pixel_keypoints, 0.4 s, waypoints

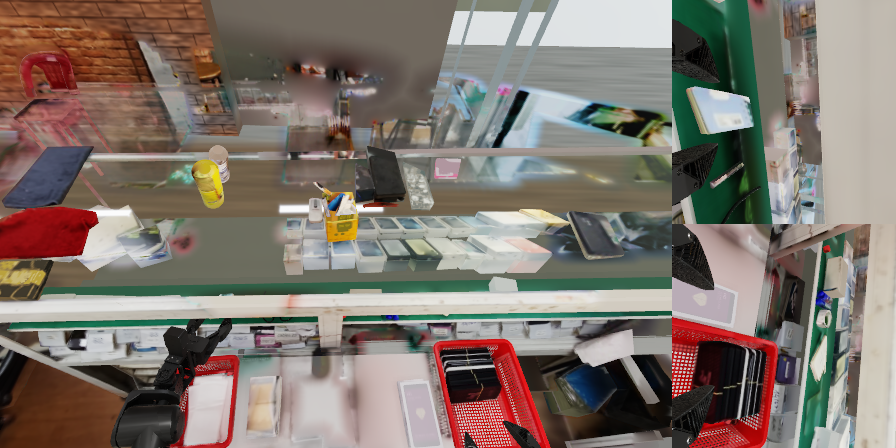R 343 469 764, -18 -25 95, 97 -17 14, 92. L -362 274 1013, 19 -51 84, 98 16 -13, 61. Camera 1130, 0 -62 -78

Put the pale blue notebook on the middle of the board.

L364677506393632507377628503
